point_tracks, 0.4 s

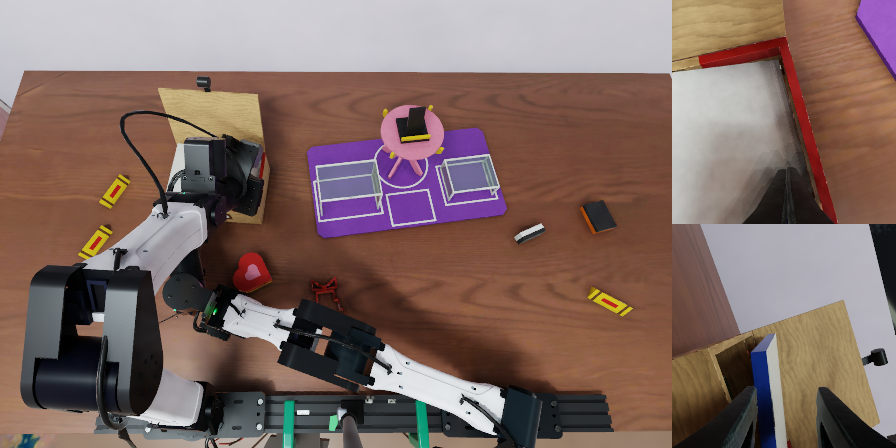R -303 -27 748, -26 -94 22, 34 -30 -89, 29. L -171 -80 791, 19 -26 95, 95 31 -10, 0. Camera 793, 1 -35 -94
0: (186.3, 271.5, 0.722)
1: (175.0, 214.0, 0.770)
2: (174.4, 205.3, 0.726)
10: (222.4, 195.6, 0.677)
11: (254.7, 185.4, 0.790)
12: (245.4, 182.4, 0.792)

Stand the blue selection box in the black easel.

0: (186.3, 271.5, 0.722)
1: (175.0, 214.0, 0.770)
2: (174.4, 205.2, 0.725)
10: (223.4, 199.5, 0.685)
11: (255.1, 189.5, 0.798)
12: (245.9, 186.5, 0.800)
